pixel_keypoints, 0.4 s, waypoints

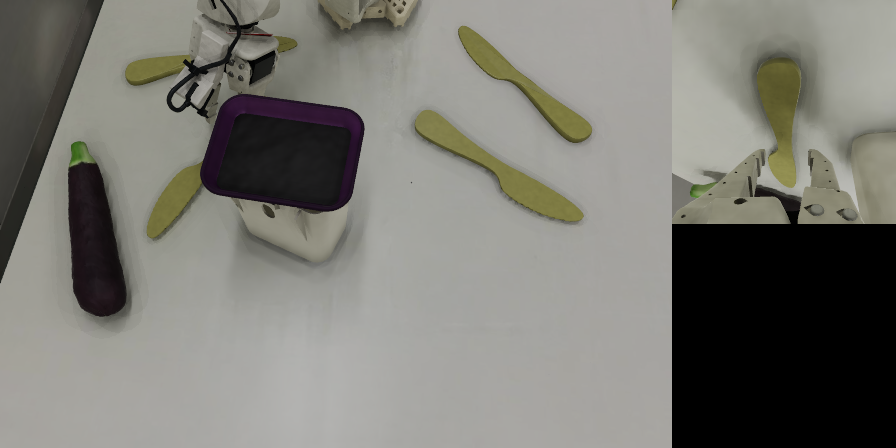R -100 -94 551, -29 69 67, 81 55 -22, 29. Camera 495, -1 -43 -90

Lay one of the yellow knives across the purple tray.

R413200531368351529412396527
